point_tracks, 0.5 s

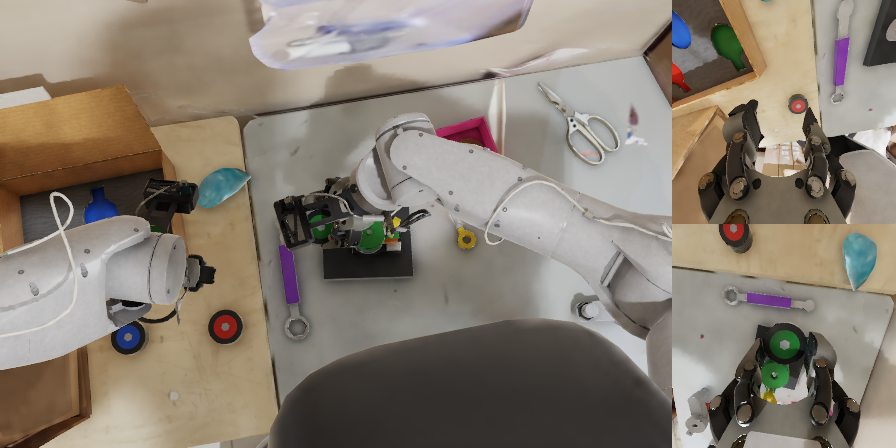R -22 4 1002, -48 35 80, -30 -93 22, 57. L -215 71 949, 2 10 99, 99 10 -3, 55. Camera 1088, 0 -23 -97
0: (361.8, 197.2, 0.905)
1: (329.1, 250.2, 0.993)
2: (314.5, 204.0, 1.010)
10: (166.3, 270.0, 0.830)
11: (214.6, 275.2, 0.948)
12: (163.6, 270.0, 0.950)

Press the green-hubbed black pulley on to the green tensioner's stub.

0: (365.4, 201.6, 0.918)
1: (327.8, 241.4, 1.010)
2: (321.0, 219.9, 1.018)
10: (166.6, 270.0, 0.830)
11: (214.9, 275.3, 0.948)
12: (163.5, 270.1, 0.950)
